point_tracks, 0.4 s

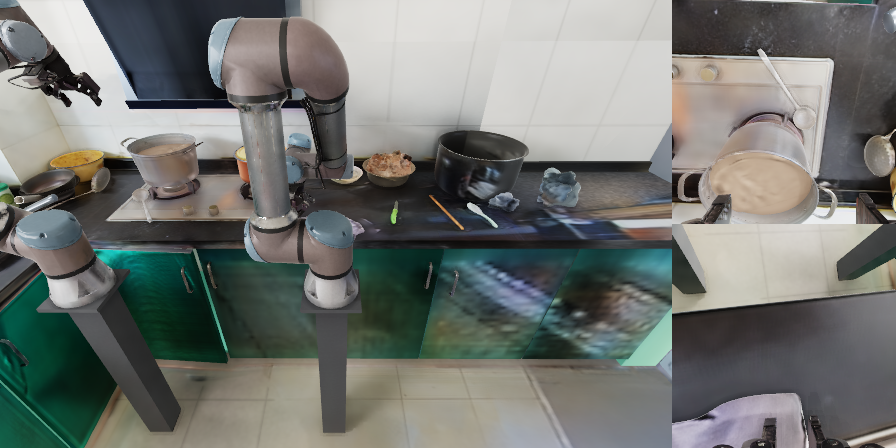R -176 -19 1195, -20 80 57, -97 -25 1, 25. L -775 -368 994, 1 46 89, -100 2 0, 88. Camera 676, 0 -83 -56
0: (292.6, 191.3, 1.127)
1: (294.4, 220.5, 1.194)
2: (282.7, 217.4, 1.195)
10: (54.6, 70.3, 0.888)
11: (67.8, 105.1, 0.994)
12: (102.6, 104.4, 0.994)

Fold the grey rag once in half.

0: (292.6, 192.6, 1.129)
1: (294.3, 221.6, 1.197)
2: (282.8, 218.6, 1.198)
